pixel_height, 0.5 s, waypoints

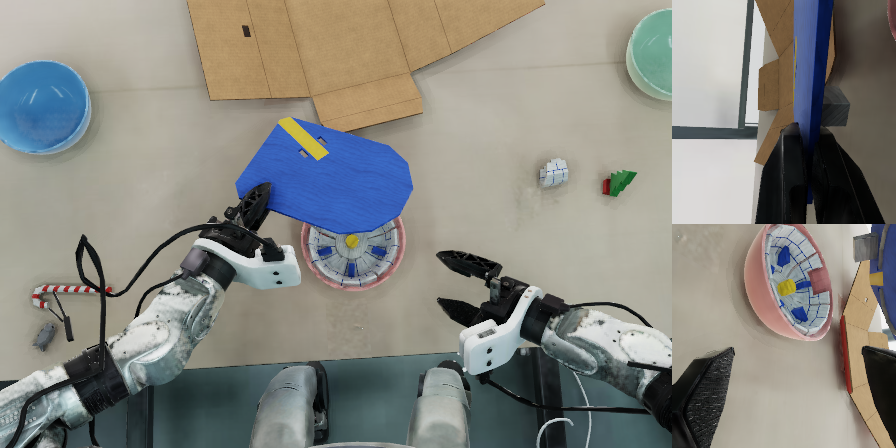R 132 729 96, -77 47 43, -11 -77 63, 72. L -81 698 195, 45 29 84, 11 92 -37, 4. Camera 826, 0 98 22, 100 0 0

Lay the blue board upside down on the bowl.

R448284093498501499501 L268221122530507519496
